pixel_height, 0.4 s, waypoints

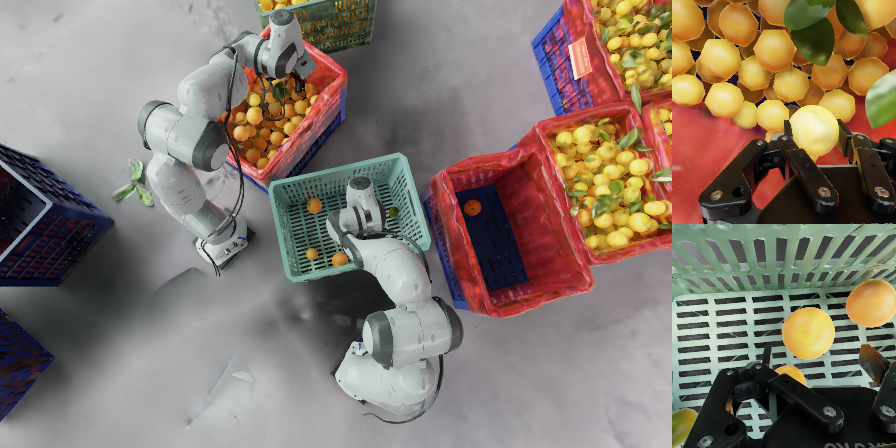R 86 1272 174, 5 92 -39, -98 -3 -18, 87. L -129 1141 741, 8 100 -1, 4 1 100, 46. Camera 1350, 0 98 18, 100 0 0

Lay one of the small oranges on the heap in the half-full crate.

R359244054500500500501 L305093182500500500461
